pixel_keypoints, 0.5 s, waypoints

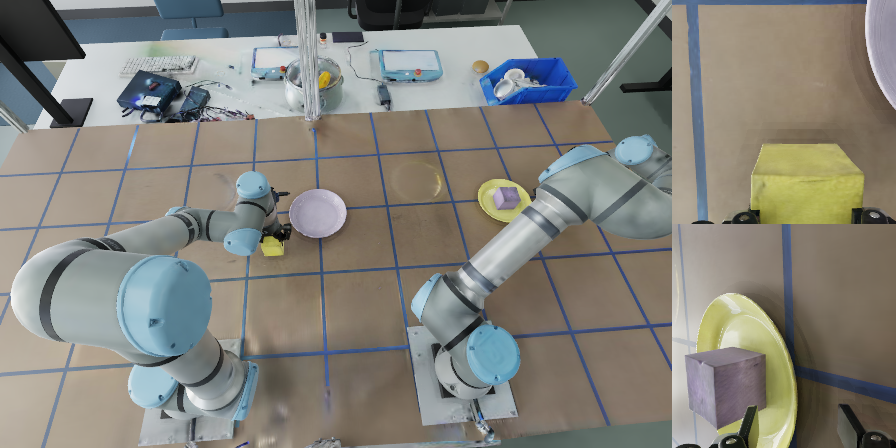R 705 -103 1204, -70 40 59, 71 31 63, 57. L -199 60 1093, 0 50 86, 100 -7 3, 51. Camera 1038, 0 -50 -87

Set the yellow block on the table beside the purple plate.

R730437515691459526694463503 L431506519443532516434533518
